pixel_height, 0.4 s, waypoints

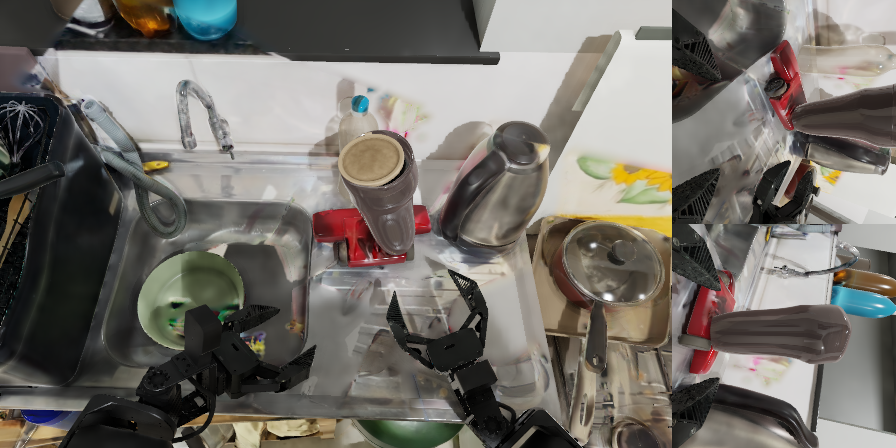R 136 723 316, -34 -7 94, 93 -19 32, 95. L -51 761 236, 73 40 56, 67 -24 -70, 95. Camera 820, 0 87 49, 100 0 0

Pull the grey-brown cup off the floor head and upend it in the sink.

R410260094500500500500 L306324060500500500500
